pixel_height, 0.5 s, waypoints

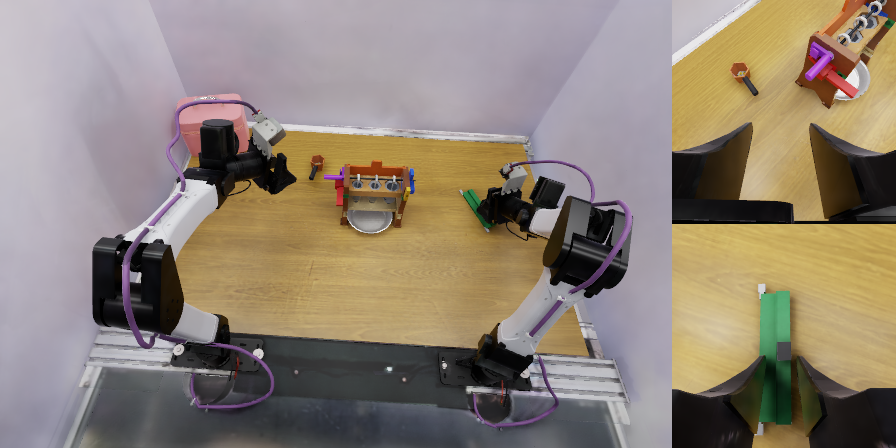R 447 815 592, -29 52 80, 94 2 33, 33. L -112 639 568, 72 38 59, 63 0 -77, 58. Camera 843, 1 84 54, 100 -2 0

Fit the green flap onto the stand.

R486203035503500498467 L285170203500500500499
